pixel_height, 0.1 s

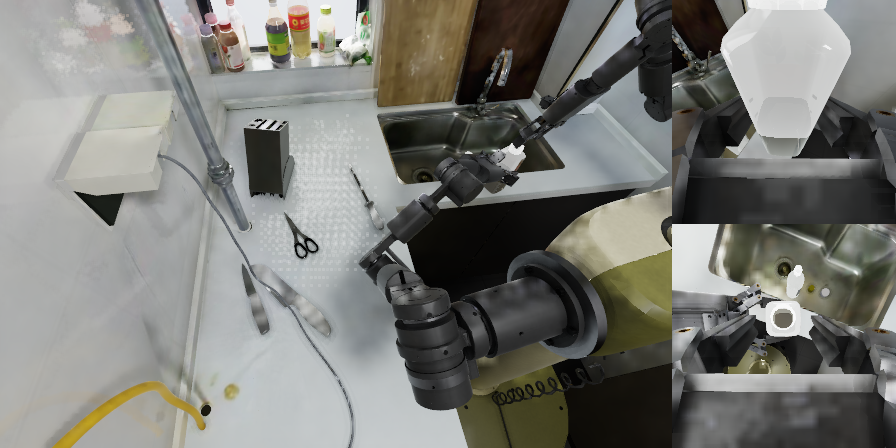R 522 583 683, -15 95 27, 88 0 47, 58. L 515 701 693, 75 46 47, 53 0 -85, 59. Camera 1008, 0 82 57, 100 0 0

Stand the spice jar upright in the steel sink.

R520144402500500500501 L504168307500500500460
